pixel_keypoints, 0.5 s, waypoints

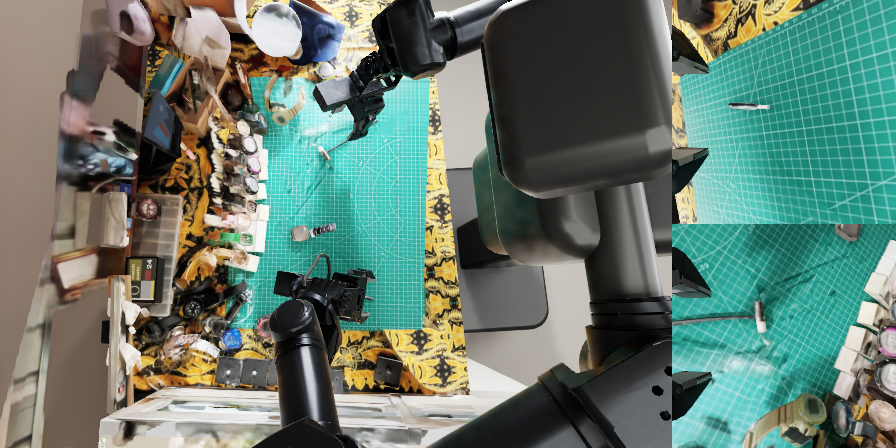R 21 -225 993, -35 33 88, -46 -87 15, 65. L 63 152 927, 43 17 89, 18 -98 9, 65. Camera 1011, 0 -16 -99

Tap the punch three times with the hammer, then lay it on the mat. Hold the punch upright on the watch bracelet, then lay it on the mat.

R532304502519374503503330502 L509607509535583509528638508
